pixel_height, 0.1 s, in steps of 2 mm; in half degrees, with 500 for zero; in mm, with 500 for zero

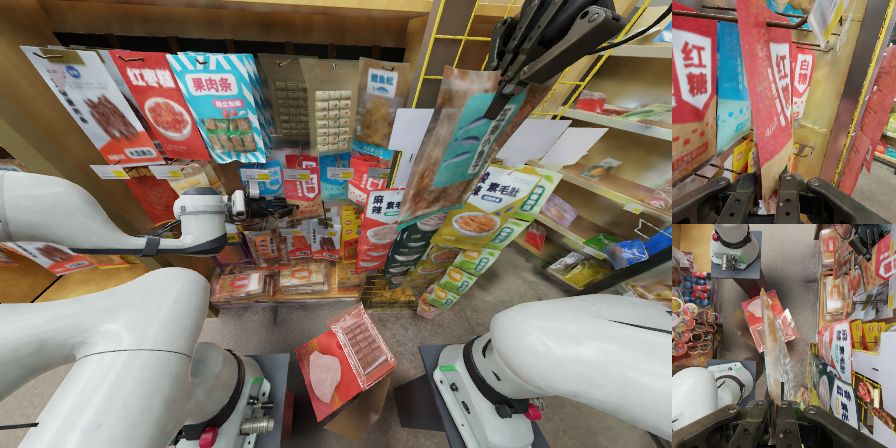R 209 55 287, -17 99 -2, -10 0 100, 4. L -120 436 542, 93 18 33, 36 -16 -92, 15. Camera 1217, 2 70 72, 100 -3 0

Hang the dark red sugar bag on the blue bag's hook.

R492108581500500500496 L299206392500503500485
